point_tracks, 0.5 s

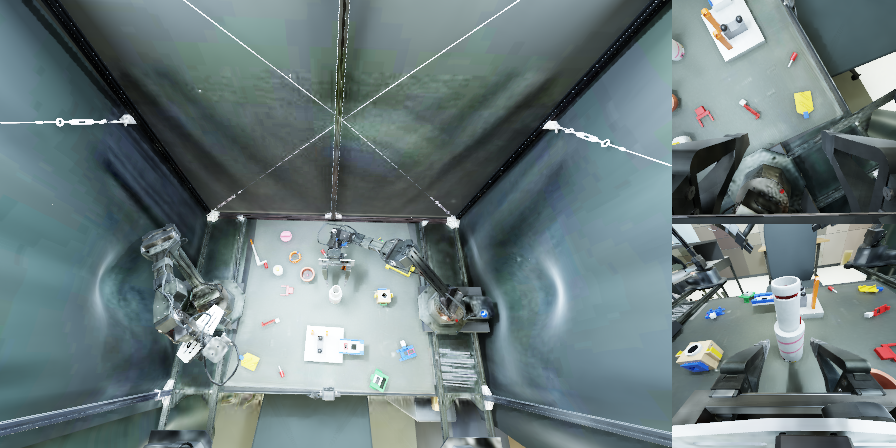R 1 245 1175, -3 98 -17, -100 -2 9, 63. L -344 343 842, 26 54 80, -52 78 -35, 64. Camera 1252, 3 -43 -90
0: (337.3, 253.7, 1.195)
1: (346.2, 282.8, 1.171)
2: (326.6, 282.1, 1.179)
10: (194.8, 328.7, 0.746)
11: (212.0, 351.4, 0.827)
12: (230.5, 325.7, 0.857)

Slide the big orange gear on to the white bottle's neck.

0: (337.6, 249.4, 1.168)
1: (344.6, 279.7, 1.141)
2: (326.5, 277.2, 1.178)
10: (194.9, 328.7, 0.746)
11: (212.0, 351.4, 0.827)
12: (230.5, 325.8, 0.857)
